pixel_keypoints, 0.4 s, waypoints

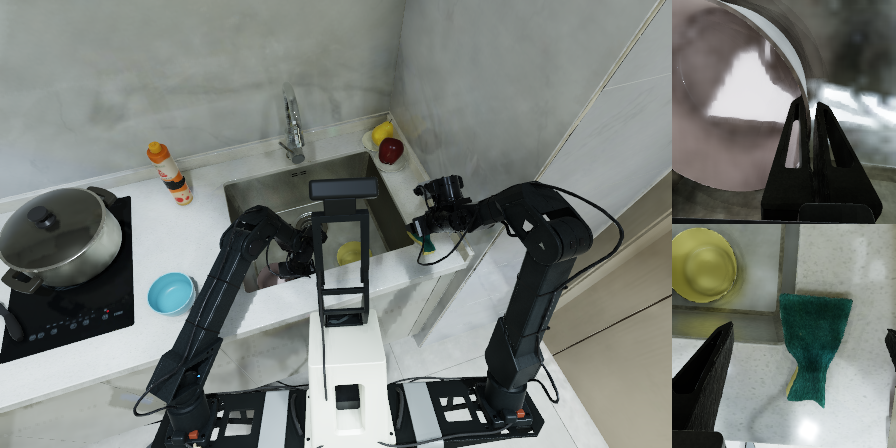R 235 -3 1001, -19 4 98, 94 -29 19, 84. L -138 170 1190, -24 47 85, 95 -7 30, 3. Camera 1131, 0 -54 -84

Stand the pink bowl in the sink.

R607496501568508500605490501 L463559502460579501456579503
